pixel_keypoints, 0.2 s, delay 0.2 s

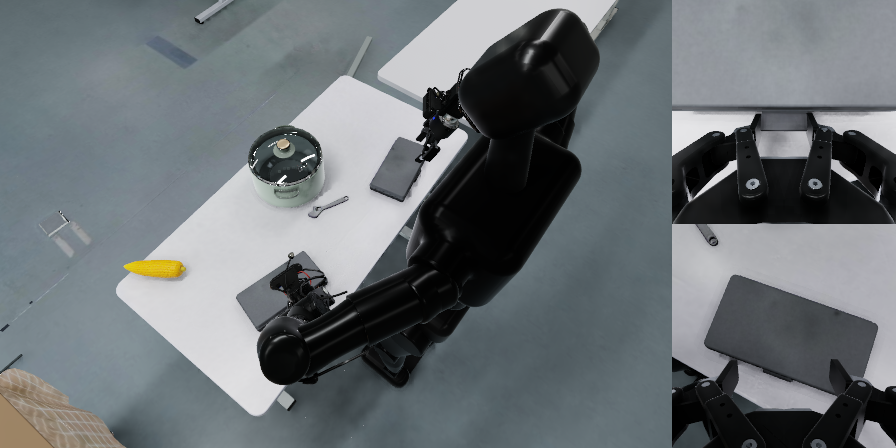R 263 -236 1275, -39 42 82, 13 -86 50, 86. L -109 236 1110, -19 25 95, 79 -53 30, 49. Camera 1113, -1 -50 -86

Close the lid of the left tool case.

R603357500580412498581371502 L466622511470618508453637510
